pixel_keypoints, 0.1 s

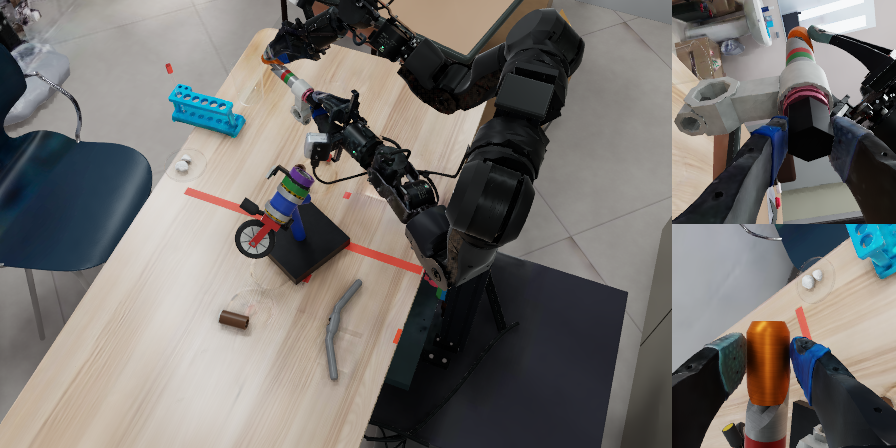R -123 -317 1365, -83 32 45, 46 -5 88, 23. L -36 -227 1320, -65 -66 38, 21 -64 -74, 21. Camera 1240, 0 -56 -83

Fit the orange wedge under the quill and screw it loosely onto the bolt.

R482209487432254504438254488 L521375497480310506475323490
